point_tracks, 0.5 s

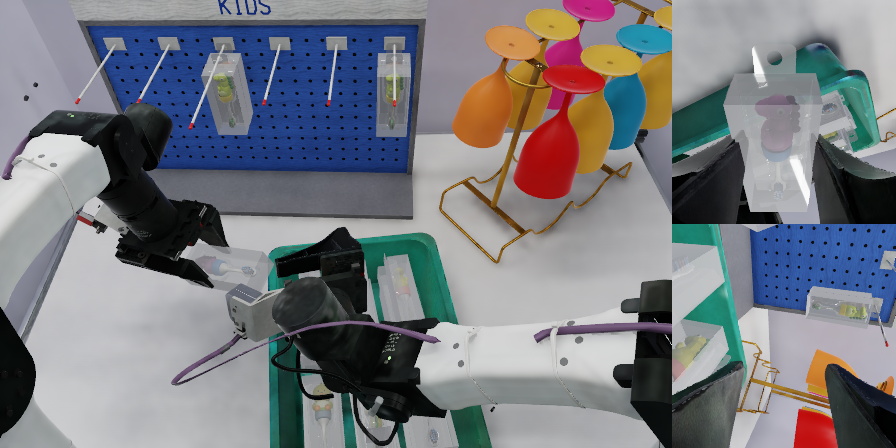R 2 44 695, -24 -52 82, -4 -84 -55, 58. L -169 55 727, 24 55 80, 35 -82 46, 48. Camera 751, -4 -65 -76
0: (364.1, 320.0, 0.597)
1: (338.7, 281.5, 0.717)
2: (336.5, 232.8, 0.674)
10: (167.7, 214.4, 0.630)
11: (222.0, 243.6, 0.742)
12: (199.3, 286.5, 0.711)

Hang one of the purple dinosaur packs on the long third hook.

0: (358.8, 305.7, 0.583)
1: (328.7, 292.6, 0.705)
2: (347.0, 237.4, 0.687)
10: (173.2, 226.6, 0.600)
11: (214.4, 230.7, 0.722)
12: (190.3, 264.8, 0.712)
